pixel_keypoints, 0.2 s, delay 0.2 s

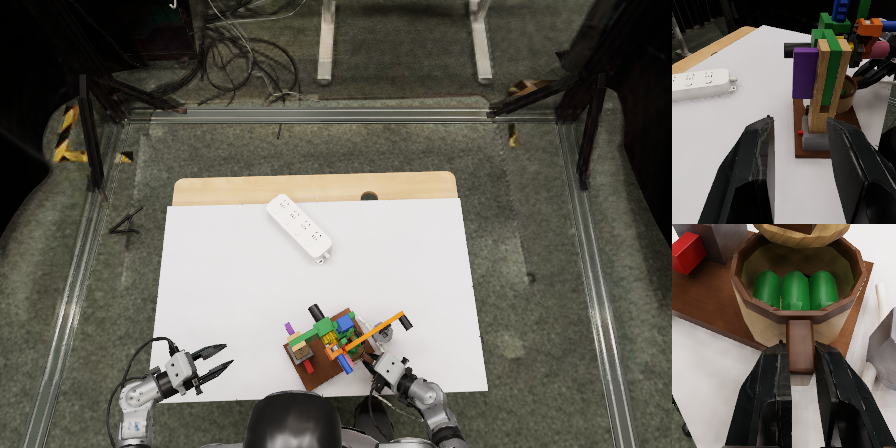R 75 315 1098, -70 -28 66, 59 -74 31, 14. L -223 263 951, 84 -36 41, 50 80 -34, 29. Camera 1196, -1 -38 -92

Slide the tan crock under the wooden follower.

R564744497523706501528696497 L331739500394709501386681499
